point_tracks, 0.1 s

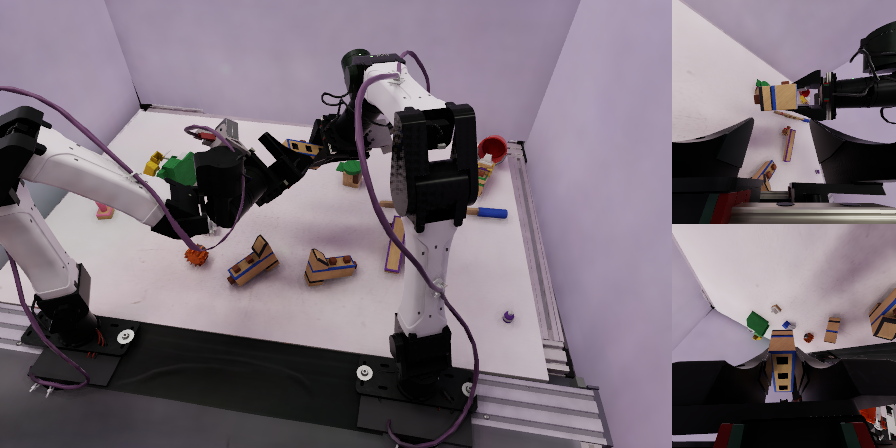R -41 -140 887, -39 40 83, 24 91 -34, 31. L -87 -106 838, 38 -61 69, 66 -34 -67, 89. Camera 727, 0 -70 -71
0: (338.6, 119.9, 0.788)
1: (312.9, 144.7, 0.896)
2: (318.5, 166.3, 0.879)
10: (259.7, 205.2, 0.755)
11: (308.5, 156.3, 0.802)
12: (274.8, 180.3, 0.874)

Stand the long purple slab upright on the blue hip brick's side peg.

0: (338.6, 119.9, 0.788)
1: (313.6, 147.1, 0.894)
2: (317.9, 163.8, 0.881)
10: (259.8, 200.9, 0.764)
11: (306.3, 150.4, 0.807)
12: (275.7, 176.5, 0.882)
